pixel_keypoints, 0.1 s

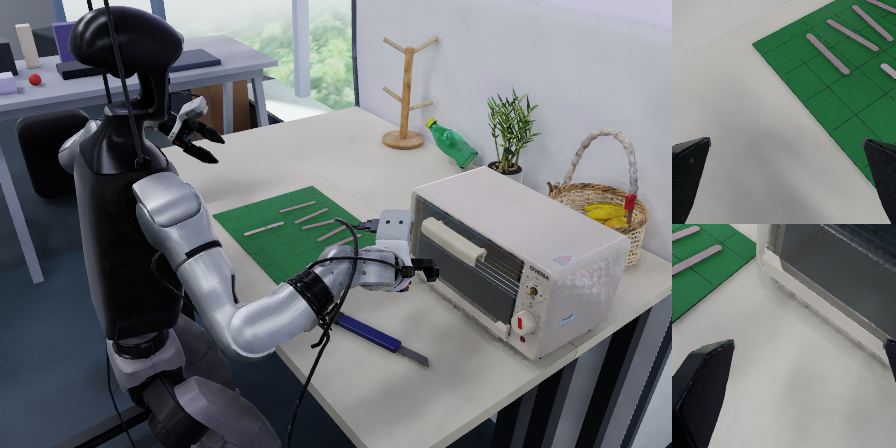R 117 76 918, 38 8 92, 92 2 -38, 78. L -266 -165 1267, 82 45 34, -1 60 -80, 82. Camera 634, 0 -86 -52

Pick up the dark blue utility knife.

R545546495542573490598569491
